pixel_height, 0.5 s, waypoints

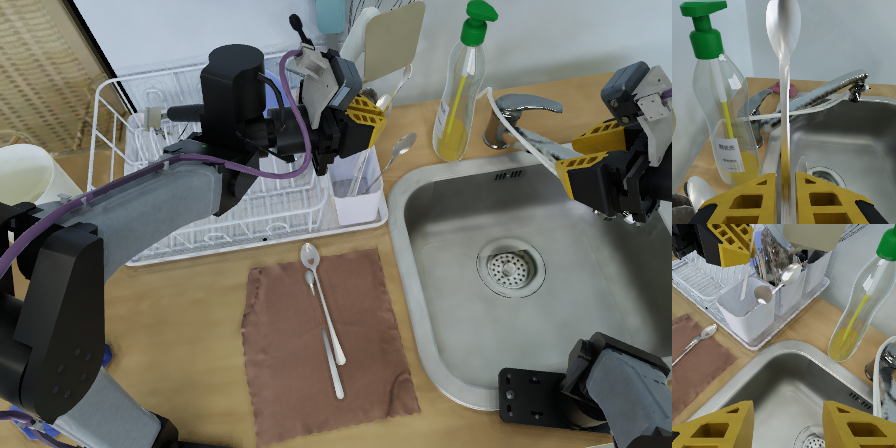R 228 451 319, -65 51 56, 65 -1 76, 30. L 25 501 419, 94 19 27, 28 -1 -96, 5. Camera 882, -4 88 48, 100 5 0

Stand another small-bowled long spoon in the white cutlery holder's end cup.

R575157430501499500499 L370159314502503500495
